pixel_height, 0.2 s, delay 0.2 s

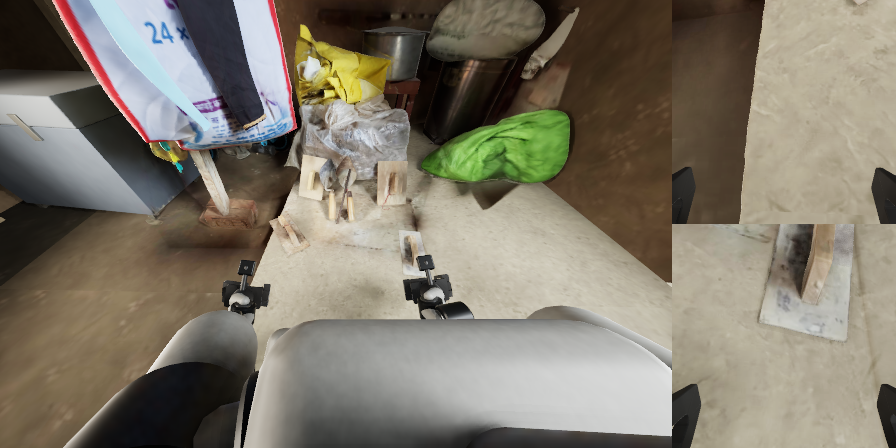R 292 618 333, 14 66 74, 97 -23 2, 89. L -282 629 318, -13 68 72, 98 19 0, 89. Base. Camera 753, 0 72 70, 100 0 0

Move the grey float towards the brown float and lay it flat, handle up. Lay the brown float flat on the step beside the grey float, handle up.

R421281135 L252286124 B519494499
